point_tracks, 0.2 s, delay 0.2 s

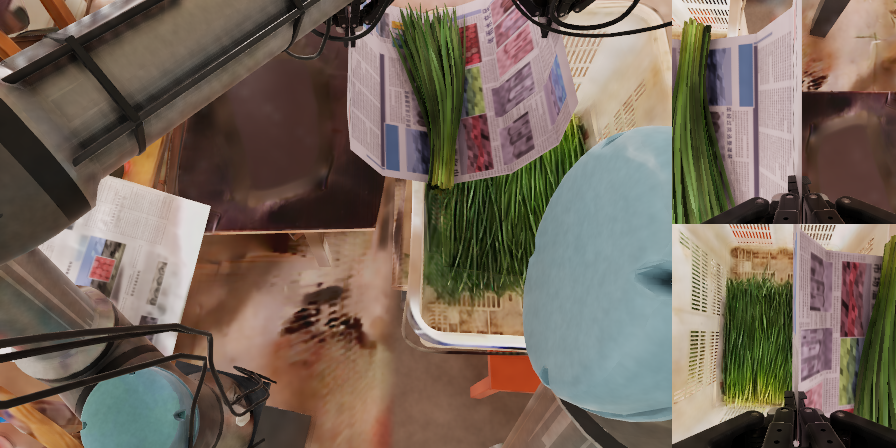R 303 -282 674, 15 40 90, -99 4 15, 3. L 21 -279 702, 7 41 91, -100 0 8, 3. Camera 962, -11 -40 -91
0: (573.9, -52.1, 0.565)
1: (556.8, 25.4, 0.672)
2: (540.0, 27.0, 0.675)
10: (345.9, -37.4, 0.593)
11: (342.7, 36.5, 0.703)
12: (357.8, 36.0, 0.701)

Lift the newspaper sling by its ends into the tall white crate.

0: (595.0, -43.9, 0.564)
1: (575.7, 32.3, 0.670)
2: (560.6, 33.9, 0.674)
10: (377.0, -29.8, 0.591)
11: (367.8, 42.5, 0.701)
12: (381.4, 42.4, 0.700)
